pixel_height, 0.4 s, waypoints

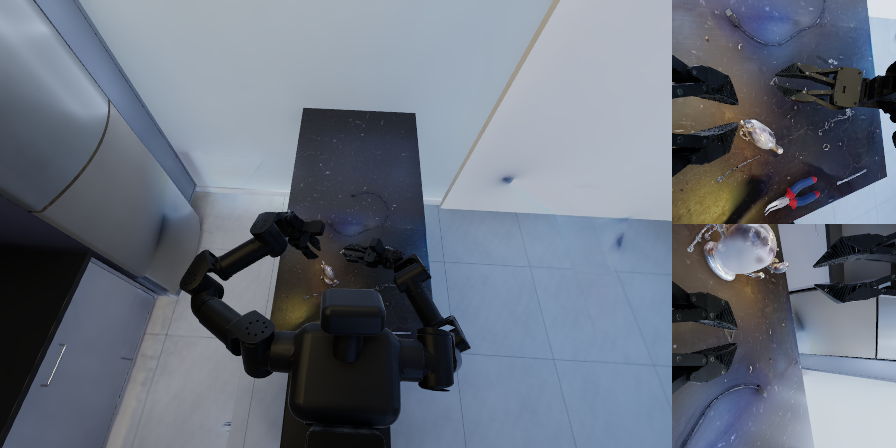R 48 1251 550, -82 44 36, 40 0 92, 19. L -67 1154 500, 43 90 -10, -21 0 -98, 25. Camera 1307, 1 88 48, 100 -1 0

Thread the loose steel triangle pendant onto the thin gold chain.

R345251056500500500495 L308267135499481489501
